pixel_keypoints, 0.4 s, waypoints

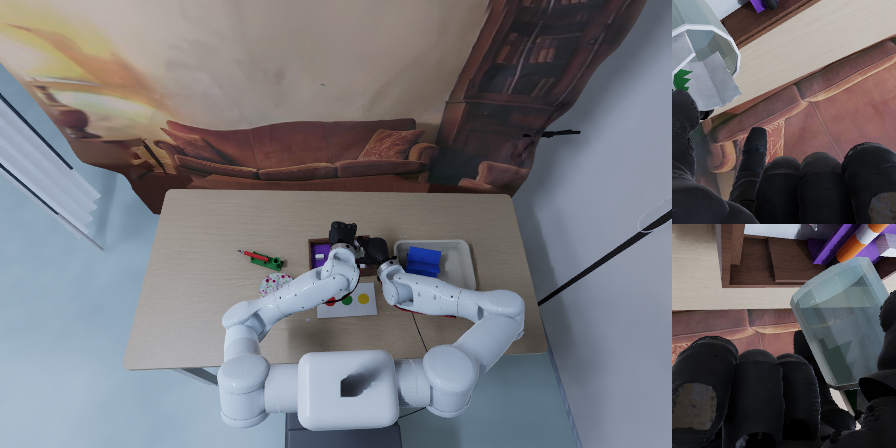R 88 103 1390, -79 12 61, -16 91 -39, 55, tips -7 -110 196, 0 -178 198, -5 -135 119, 4 -134 105, 26 -135 103. L 45 51 1321, 35 24 90, -14 -94 31, 52, tips 3 121 197, 10 186 196, -2 143 106, 14 142 90, 39 133 86. Camera 1410, 0 -50 -87

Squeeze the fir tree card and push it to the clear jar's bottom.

R551537501525530500522553503t500500500i500500500m500500500 L505510507514500506517534510t500500500i501499500
